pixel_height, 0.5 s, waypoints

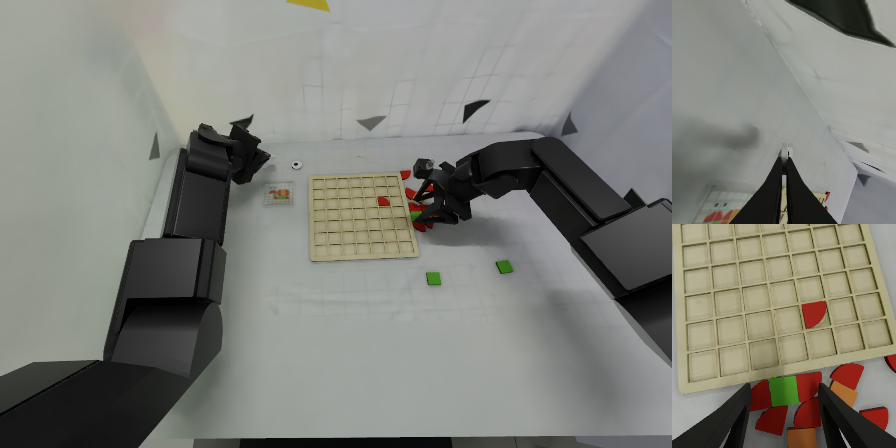R 172 518 335, -55 83 7, 10 -2 99, 51. L -161 503 467, 41 67 61, 47 -73 49, 3. Base. Camera 555, 0 87 50, 100 0 0

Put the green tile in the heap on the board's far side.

R421210032499500500501 L267159034490484496497
